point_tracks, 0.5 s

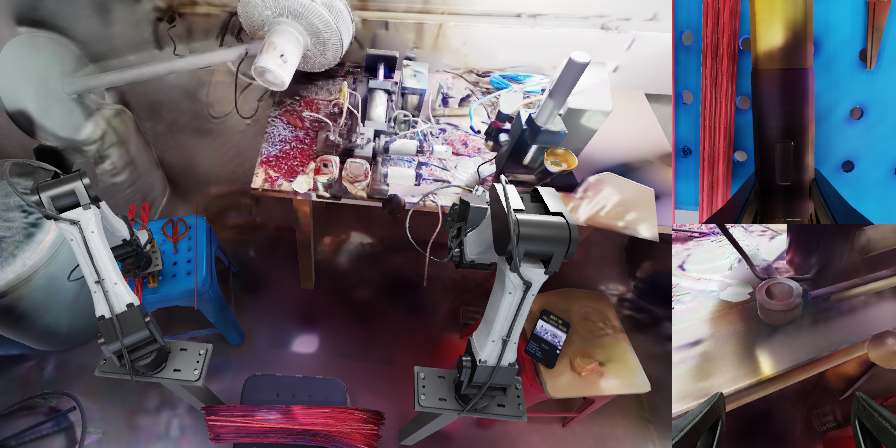R 351 -22 1028, 42 -34 84, 87 40 -27, 74. L -533 131 1175, -11 32 94, 95 -23 19, 27. Camera 838, 3 -56 -83
0: (468.3, 232.4, 0.927)
1: (457.3, 207.9, 1.040)
2: (493.3, 222.8, 1.015)
10: (136.8, 259.2, 1.062)
11: (159.9, 267.3, 1.179)
12: (143.0, 271.4, 1.170)

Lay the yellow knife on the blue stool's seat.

0: (470.6, 226.2, 0.920)
1: (462.7, 197.8, 1.027)
2: (499.0, 214.1, 1.001)
10: (135.1, 256.2, 1.065)
11: (153.3, 263.3, 1.181)
12: (146.1, 265.0, 1.178)
